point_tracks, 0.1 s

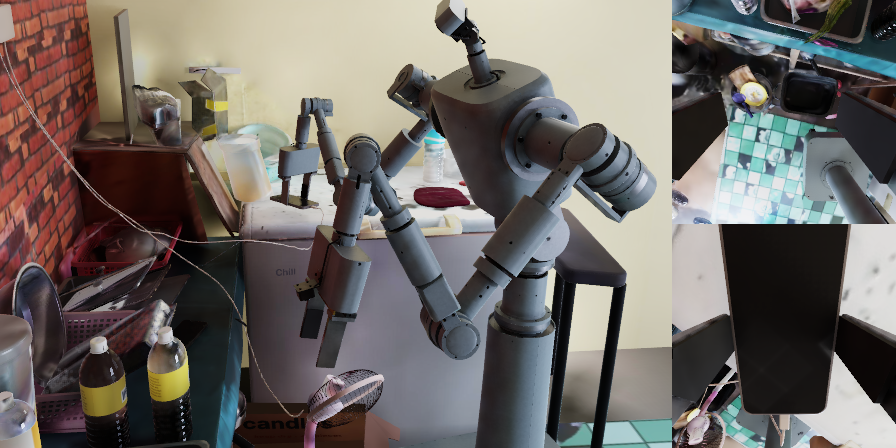R -134 -84 2363, -13 92 37, 69 -18 70, 80. L -28 191 1148, -22 94 26, -30 -32 90, 88. Base. Head -29 49. Camera 930, 0 -94 -34
0: (298.8, 163.1, 2.318)
1: (283.4, 200.7, 2.327)
2: (305.6, 195.8, 2.398)
10: (335.0, 274.6, 1.117)
11: (309.0, 329.2, 1.196)
12: (327.9, 361.3, 1.099)
base: (0.000, 0.000, 0.000)
head: (-0.506, 0.854)

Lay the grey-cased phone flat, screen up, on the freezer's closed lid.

0: (316.2, 160.5, 2.356)
1: (303.0, 197.0, 2.382)
2: (324.9, 192.1, 2.432)
10: (334.9, 274.6, 1.117)
11: (308.9, 329.2, 1.196)
12: (327.8, 361.2, 1.100)
base: (0.000, 0.000, -0.005)
head: (-0.505, 0.855)
